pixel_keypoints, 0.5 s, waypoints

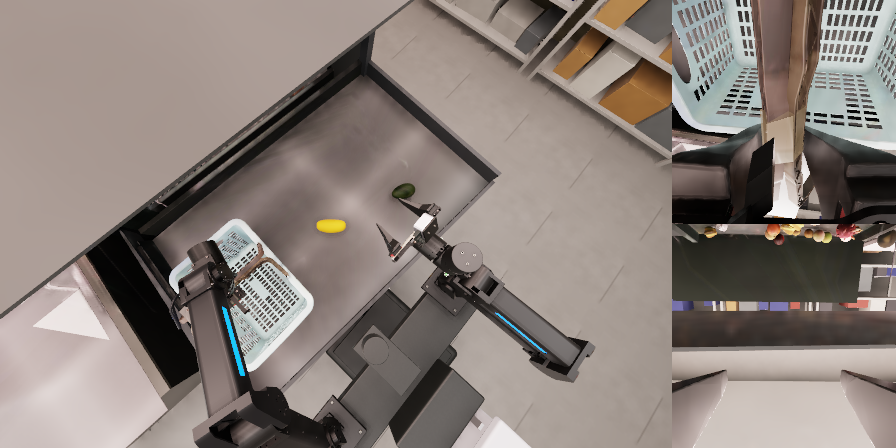R 137 -24 635, -74 -64 22, -67 72 -16, 84. L -308 186 713, -32 36 88, 70 72 -4, 27. Camera 1079, 0 -23 -97

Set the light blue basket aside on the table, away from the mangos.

L383616523391630518385624515
